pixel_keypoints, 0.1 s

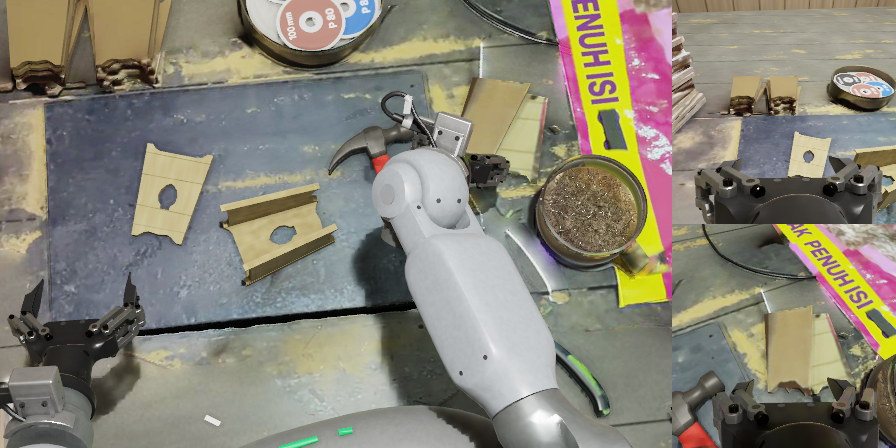R 179 -101 1260, 30 -24 92, 92 32 -22, 82. L -282 63 1050, -7 -61 79, 100 -8 3, 97. Camera 1252, 0 -28 -96

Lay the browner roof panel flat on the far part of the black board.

R633374519610352520679380520
